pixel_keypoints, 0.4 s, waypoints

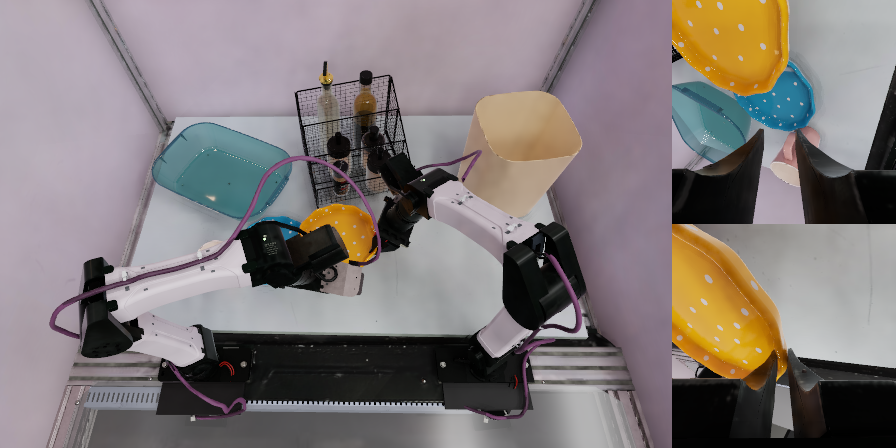R 90 53 929, -31 37 88, 87 48 11, 8. L -74 87 843, 21 12 97, -17 98 -9, 26. Camera 943, -4 -52 -86

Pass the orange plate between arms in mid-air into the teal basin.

R561494486529519484537526485 L454560496469575500474542497
